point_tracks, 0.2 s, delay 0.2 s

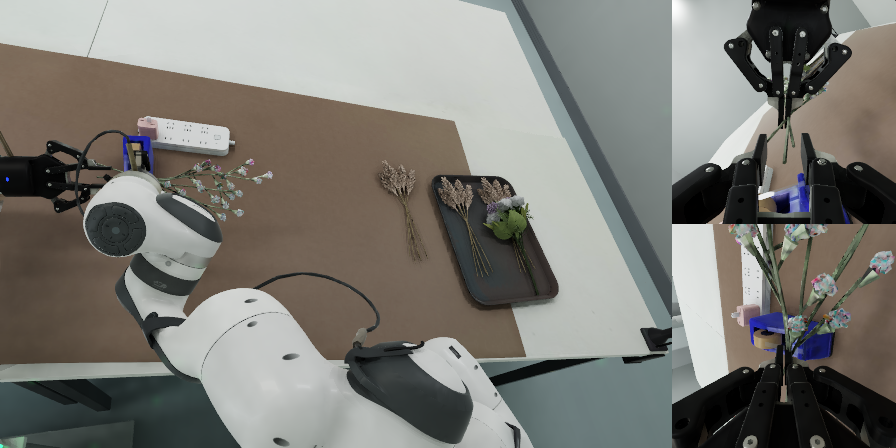R -383 -93 804, -32 -29 90, -7 96 28, 4. L -452 -92 783, 95 -3 32, -5 97 24, 32. Camera 851, 27 -50 -82
0: (138.1, 190.6, 0.696)
1: (145.2, 171.6, 0.801)
2: (145.9, 183.5, 0.808)
10: (32.3, 176.6, 0.744)
11: (106.4, 190.0, 0.789)
12: (104.1, 163.8, 0.777)

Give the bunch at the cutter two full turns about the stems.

0: (137.4, 189.8, 0.695)
1: (144.5, 173.3, 0.801)
2: (145.2, 183.5, 0.806)
10: (11.5, 177.0, 0.733)
11: (90.5, 195.4, 0.796)
12: (82.7, 159.1, 0.748)
